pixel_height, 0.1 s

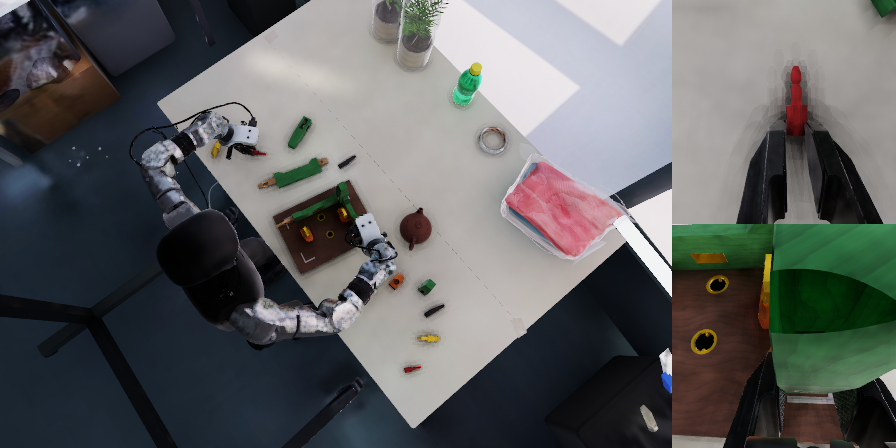R 54 1227 324, -37 60 71, 89 1 45, 26. L -252 1243 554, 50 86 -7, -16 1 -99, 12. Camera 1257, -1 97 26, 100 1 0

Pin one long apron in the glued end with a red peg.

R358225030500500500474 L252150026500500500488
